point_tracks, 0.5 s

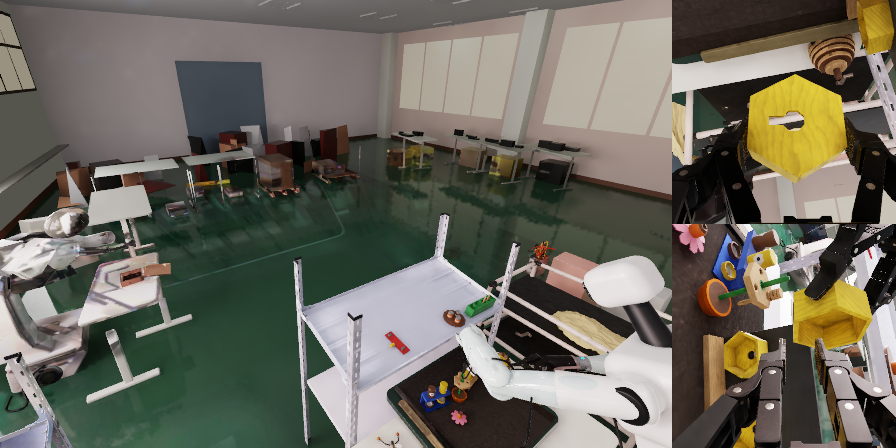R 797 644 1451, -96 17 24, -19 -98 -8, 21. L 727 625 1456, 58 51 64, -42 -49 77, 66. Camera 1421, 0 -91 -42
0: (543.5, 365.9, 1.423)
1: (514.5, 371.9, 1.453)
2: (513.1, 363.2, 1.450)
10: (490.3, 356.1, 1.379)
11: (490.1, 355.3, 1.488)
12: (505.3, 370.9, 1.423)

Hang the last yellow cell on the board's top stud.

0: (532.0, 366.5, 1.435)
1: (503.5, 372.8, 1.465)
2: (502.1, 364.1, 1.461)
10: (490.3, 356.1, 1.379)
11: (493.6, 358.9, 1.473)
12: (501.5, 367.0, 1.438)
